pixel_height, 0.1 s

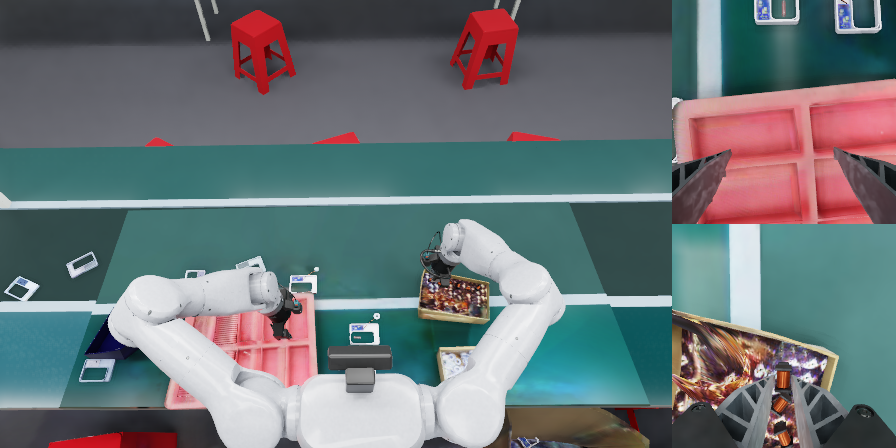R 295 1233 614, -17 98 0, 1 0 100, 12. L -162 1204 451, 25 97 0, -1 0 -100, 82. Camera 1316, -2 83 56, 100 2 0

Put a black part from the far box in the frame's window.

R425281117501499500488 L290324112500500500501
